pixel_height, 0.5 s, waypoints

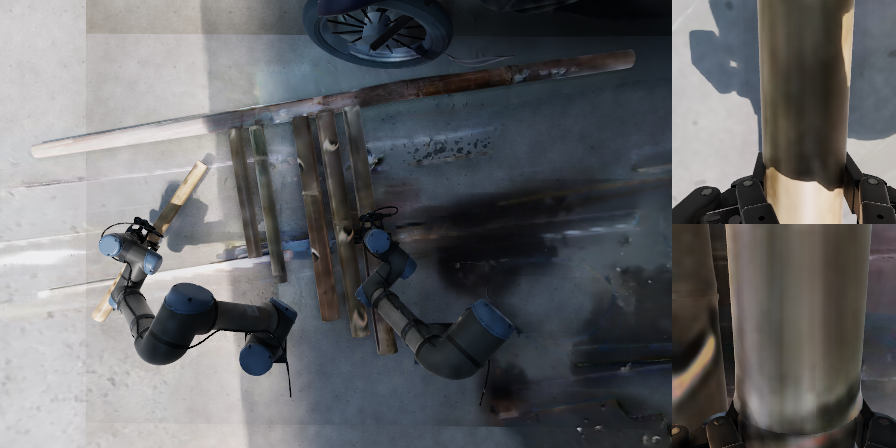R 133 1717 -70, 0 100 1, 99 0 13, 64. L -737 1733 -84, 0 100 0, 82 0 -57, 48. Camera 1801, 0 100 -1, 100 0 0

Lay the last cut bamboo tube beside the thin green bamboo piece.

R369235037500499499466 L148241092500500500459
